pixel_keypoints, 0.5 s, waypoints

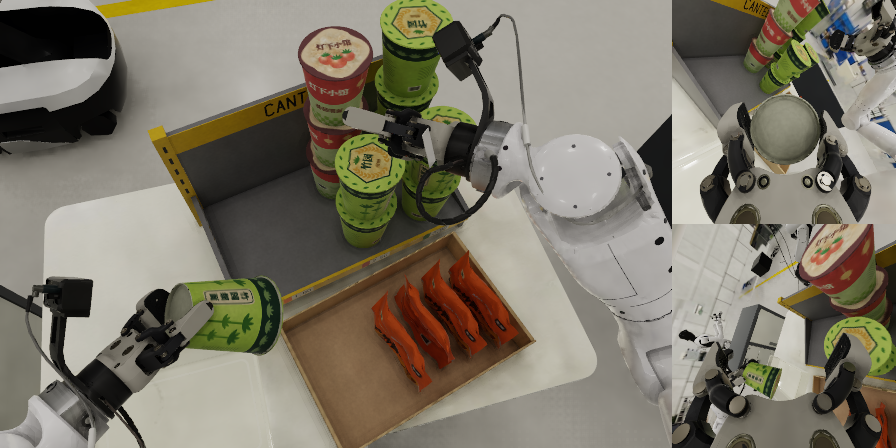R 37 -122 578, -84 -32 44, 47 -3 88, 125. L -180 99 584, 56 -61 56, 68 -4 -73, 83. Camera 897, 0 -46 -89

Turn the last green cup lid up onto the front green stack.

R630525560539440469539471507 L334662537401533480397535454
